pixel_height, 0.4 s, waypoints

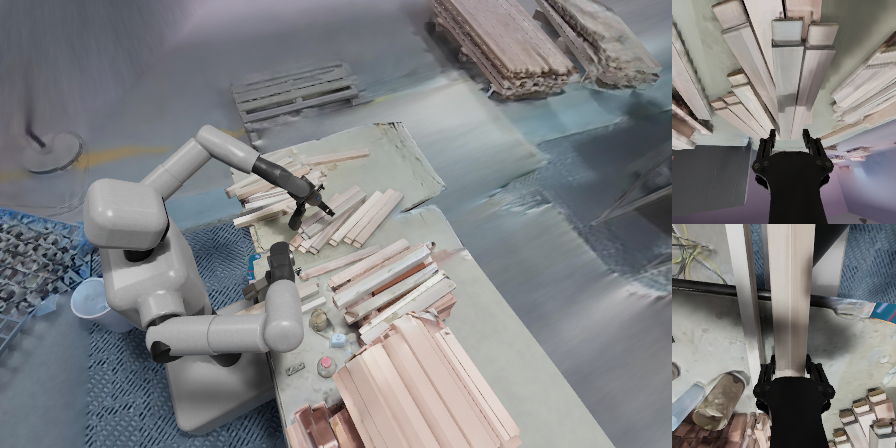R -194 1208 514, -9 99 -5, -45 0 89, 50. L -42 1126 859, 31 88 36, -67 -7 74, 50. Camera 1238, -1 82 57, 100 1 0

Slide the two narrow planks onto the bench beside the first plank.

R284299030500500500511 L331209098507500506500
